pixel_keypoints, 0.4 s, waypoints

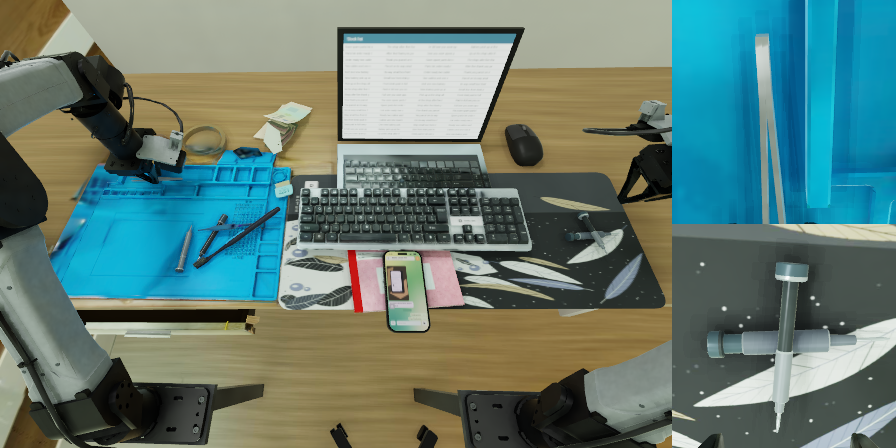R 493 -48 492, 2 45 90, 100 -7 1, 37. L -394 -106 654, 0 44 90, -2 90 -44, 18. Camera 551, -1 -45 -89

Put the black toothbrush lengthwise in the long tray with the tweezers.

R871382500782458500818455500 L283367494317434498321417493
